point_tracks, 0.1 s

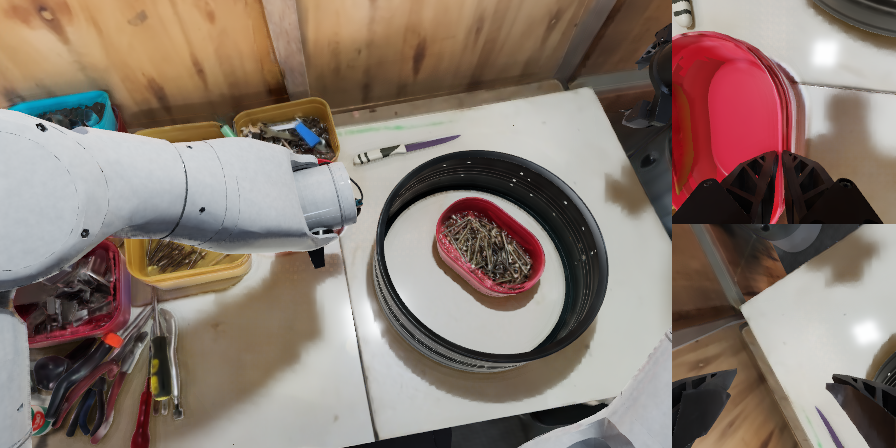R 457 -209 675, 7 0 100, -33 94 2, 78. L -51 6 767, -7 13 99, 25 96 -11, 2. Camera 775, 0 -42 -91
0: (689.0, 59.6, 0.556)
1: (643.2, 58.4, 0.674)
2: (621.2, 119.1, 0.677)
10: (307.3, 217.8, 0.649)
11: (308.2, 233.8, 0.766)
12: (305.2, 221.6, 0.769)

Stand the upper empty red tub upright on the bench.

0: (688.9, 59.6, 0.556)
1: (643.1, 58.4, 0.674)
2: (621.2, 119.0, 0.677)
10: (305.8, 211.4, 0.632)
11: (306.8, 228.1, 0.750)
12: (304.0, 216.8, 0.752)
